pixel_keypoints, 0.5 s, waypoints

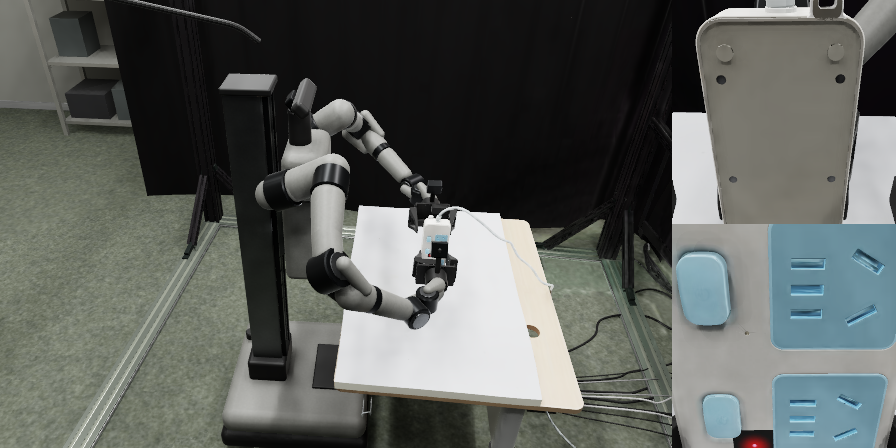R 271 87 1531, 8 -56 82, 100 5 -6, 69. L 275 17 1549, -7 56 -82, -100 -4 6, 89. Base. Camera 1066, 0 -83 -56

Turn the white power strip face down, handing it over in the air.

R600588500585545500610548500 L596485474578518472618522472 B500500500
